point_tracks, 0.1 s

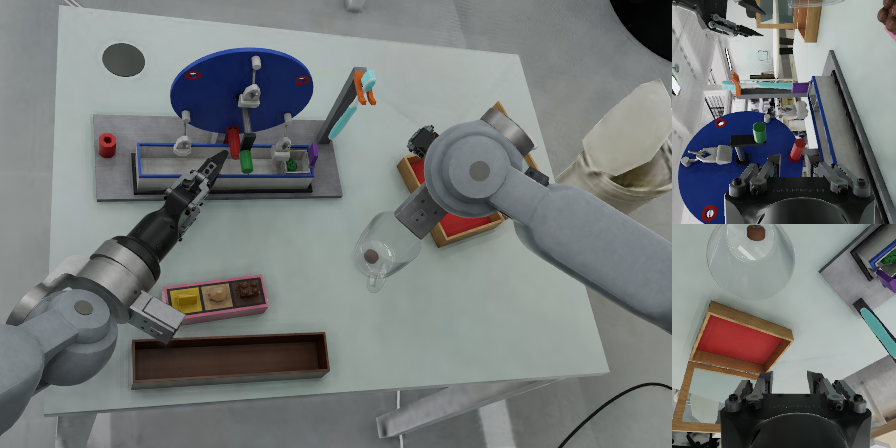R 133 -98 967, -2 -16 99, -74 -66 -12, 41. L -151 -78 897, 44 -66 61, -38 48 79, 30. Camera 880, 31 -42 -86
0: (445.8, 160.5, 0.849)
1: (446.6, 168.8, 0.971)
2: (415.4, 139.6, 0.963)
10: (165.4, 224.8, 0.824)
11: (215.5, 174.0, 0.917)
12: (224.8, 153.1, 0.877)

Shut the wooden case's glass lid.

0: (495.2, 127.7, 0.854)
1: (489.2, 158.2, 0.974)
2: (462.3, 124.1, 0.975)
10: (167.8, 223.9, 0.841)
11: (216.9, 170.5, 0.929)
12: (226.7, 152.5, 0.890)
